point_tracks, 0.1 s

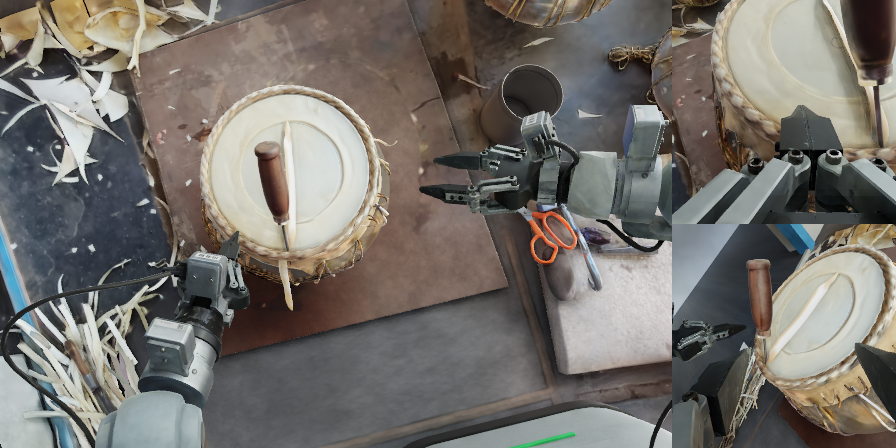R 126 -64 636, -91 -10 41, 39 -59 71, 70. L -142 17 705, 14 -68 72, 99 17 -4, 0. Camera 1081, 0 -16 -99
0: (533.0, 181.0, 0.586)
1: (424.2, 193.9, 0.604)
2: (441.8, 157.3, 0.668)
10: (209.5, 302.9, 0.619)
11: (243.6, 237.4, 0.705)
12: (229.9, 235.1, 0.706)

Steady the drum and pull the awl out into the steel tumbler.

0: (478.5, 169.2, 0.595)
1: (373.3, 186.0, 0.607)
2: (391.7, 151.7, 0.674)
10: (205.7, 280.7, 0.630)
11: (240.9, 221.8, 0.719)
12: (227.5, 219.1, 0.720)
